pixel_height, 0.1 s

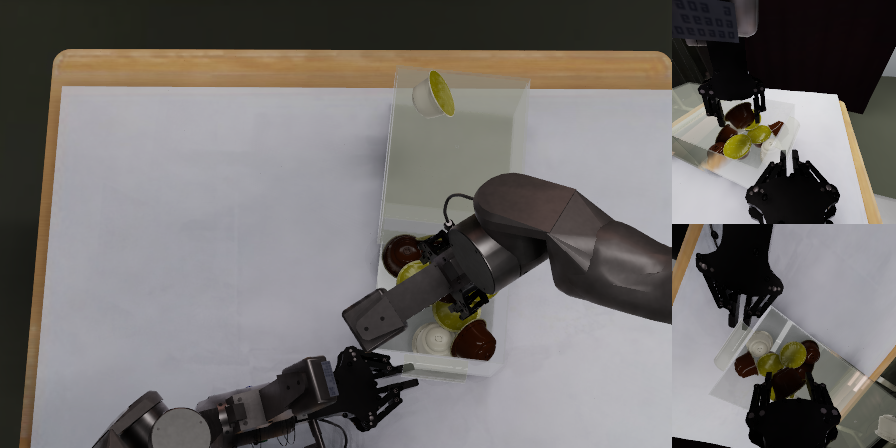R 118 1133 276, -11 99 8, -50 -13 86, 52. L 77 1160 174, 93 26 26, 27 0 -96, 9. Camera 1235, 0 96 29, 100 0 0

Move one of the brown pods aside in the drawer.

R444273088514489505459 L407382074500500500491
